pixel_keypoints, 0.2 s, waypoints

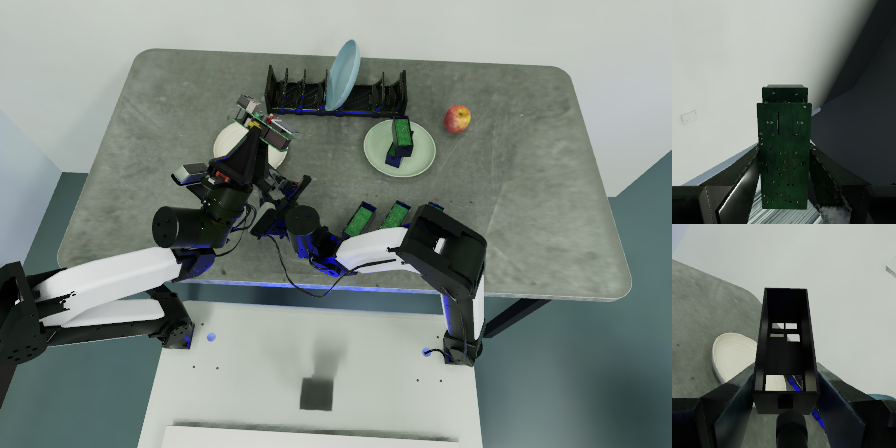R -145 -91 877, -51 -73 46, 62 -68 -38, 40. L -115 -133 619, 49 -83 -28, -21 19 -96, 35. Camera 920, 2 -46 -89

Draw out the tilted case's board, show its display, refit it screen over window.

R435510524410465531415456555 L372476454392375435400371382
